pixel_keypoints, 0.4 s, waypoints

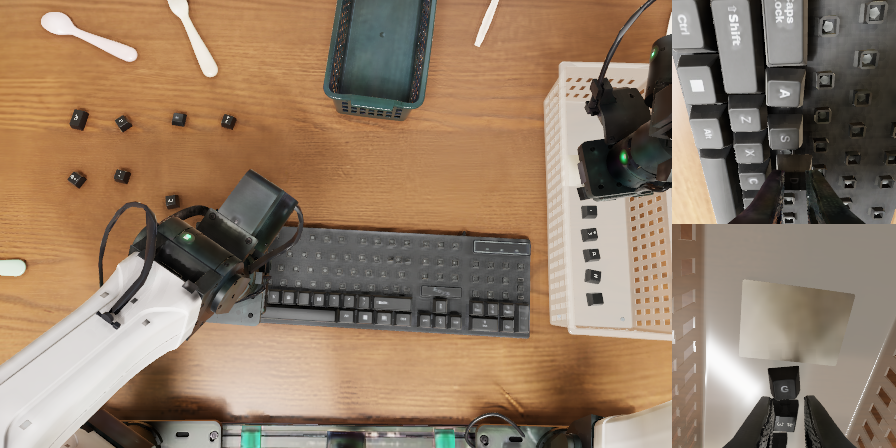R 334 -53 693, 4 17 98, 99 -13 -1, 16. L -106 67 676, 3 12 99, 9 -99 12, 13. Camera 719, -2 -21 -98

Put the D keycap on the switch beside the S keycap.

R809397500744441500776435500 L394581506417568504415600505
